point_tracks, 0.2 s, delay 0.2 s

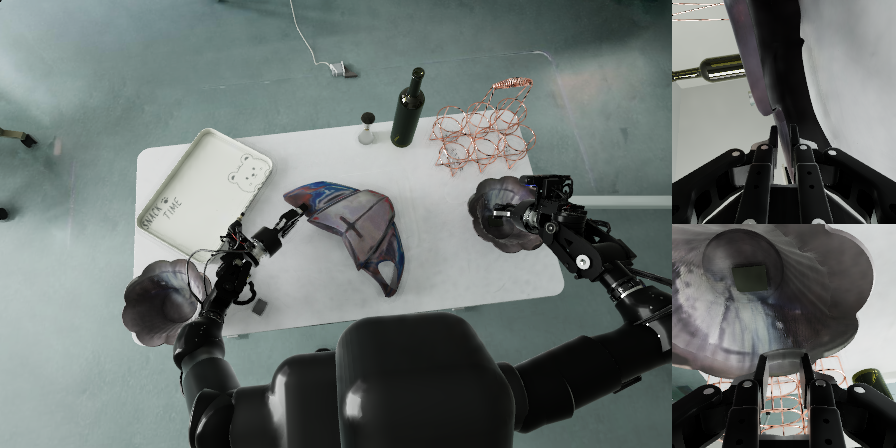R 432 -43 1079, -9 -18 98, -100 2 -8, 27. L -92 -40 1161, 66 -64 40, -21 35 91, 14. Camera 1166, -1 -31 -95
0: (528.8, 215.0, 0.962)
1: (512.4, 207.3, 1.081)
2: (495.0, 207.6, 1.077)
10: (271.7, 237.7, 1.113)
11: (302.1, 211.8, 1.177)
12: (303.8, 207.1, 1.145)

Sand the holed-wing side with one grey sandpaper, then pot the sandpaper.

0: (535.7, 210.7, 0.981)
1: (516.6, 206.6, 1.100)
2: (509.1, 207.2, 1.100)
10: (272.3, 239.6, 1.118)
11: (303.0, 213.7, 1.178)
12: (304.2, 211.0, 1.160)
